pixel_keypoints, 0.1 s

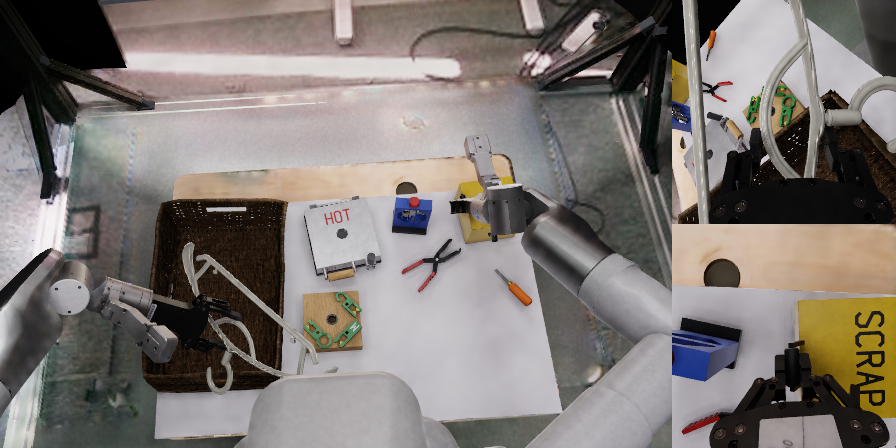R 267 -44 1253, -7 -10 99, 99 -14 5, 12. L -188 180 1025, 85 33 41, -42 89 15, 50. Camera 1238, -2 -41 -91

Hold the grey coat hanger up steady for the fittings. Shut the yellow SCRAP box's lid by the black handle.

R645474500623469500632468500 L317629499382669495388648500
